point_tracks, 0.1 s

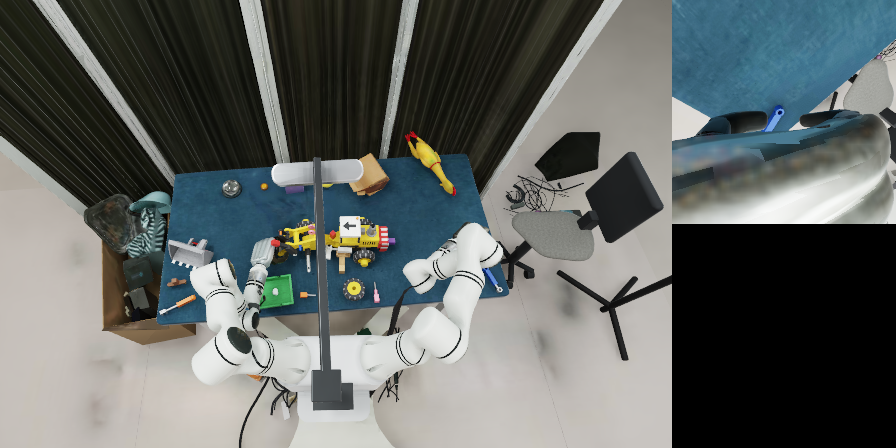R 450 69 1317, 29 36 89, 57 -81 14, 30, tips -6 90 124, -20 116 148, -18 82 83, -33 77 73, -53 77 67. L -173 96 1412, 72 1 70, -27 -92 29, 8, tips -6 99 128, 14 107 156, 19 77 104, 39 77 99, 54 76 80. Camera 1356, 0 -45 -89
0: (472.2, 232.5, 1.211)
1: (467.7, 250.9, 1.314)
2: (475.5, 238.7, 1.321)
3: (-0.006, 0.090, 0.124)
4: (-0.020, 0.116, 0.148)
5: (-0.018, 0.082, 0.083)
6: (-0.033, 0.077, 0.073)
7: (-0.053, 0.077, 0.067)
10: (258.5, 252.3, 1.329)
11: (286.4, 247.3, 1.416)
12: (288.2, 254.7, 1.408)
13: (-0.006, 0.099, 0.128)
14: (0.014, 0.107, 0.156)
15: (0.019, 0.077, 0.104)
16: (0.039, 0.077, 0.099)
17: (0.054, 0.076, 0.080)

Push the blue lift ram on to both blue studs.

0: (479.5, 237.5, 1.218)
1: (472.2, 255.8, 1.322)
2: (483.0, 243.3, 1.328)
3: (-0.006, 0.090, 0.123)
10: (258.5, 252.3, 1.329)
11: (286.7, 248.3, 1.415)
12: (288.0, 253.6, 1.409)
14: (0.014, 0.107, 0.155)
